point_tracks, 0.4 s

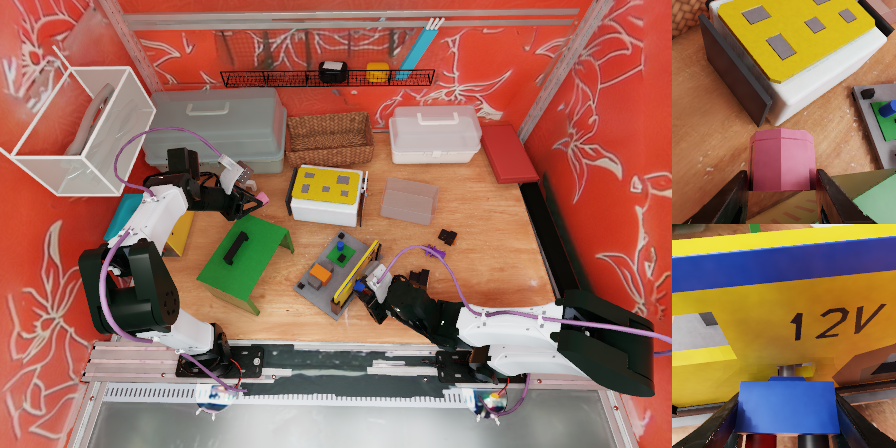R 67 153 821, -62 -24 75, 68 -63 36, 44. L -205 -57 845, 68 0 73, 65 47 -60, 34. Camera 845, -2 -51 -86
0: (400.7, 307.1, 0.730)
1: (354.8, 295.6, 0.809)
2: (371.7, 277.5, 0.832)
10: (209.3, 198.8, 0.757)
11: (260.2, 206.0, 0.828)
12: (249.6, 196.8, 0.861)

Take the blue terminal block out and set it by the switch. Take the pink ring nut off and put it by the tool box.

0: (400.9, 306.6, 0.729)
1: (361.4, 287.3, 0.815)
2: (367.0, 281.8, 0.822)
10: (188.0, 177.2, 0.773)
11: (222.6, 168.1, 0.878)
12: (216.2, 168.9, 0.884)
